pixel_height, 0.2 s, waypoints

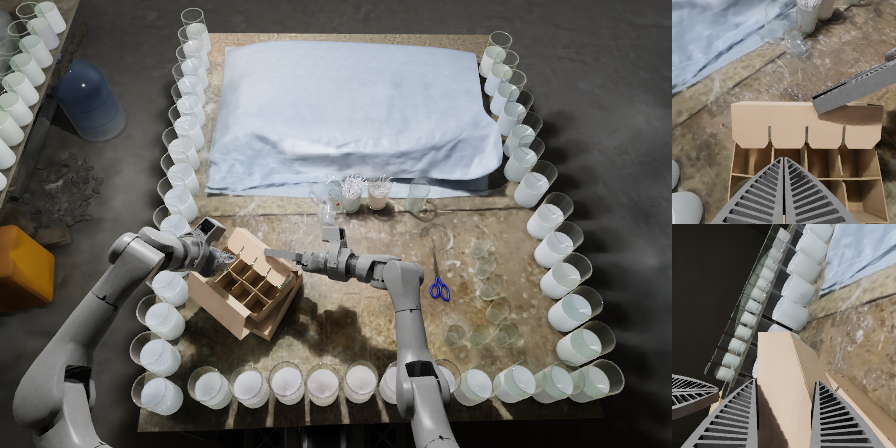R -154 1196 562, -88 36 31, 46 83 31, 59. L -266 1141 519, 28 89 35, 78 0 -63, 0. Camera 1361, 1 88 48, 100 -1 0

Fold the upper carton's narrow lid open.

R276253165500500500497 L230259220500500500500
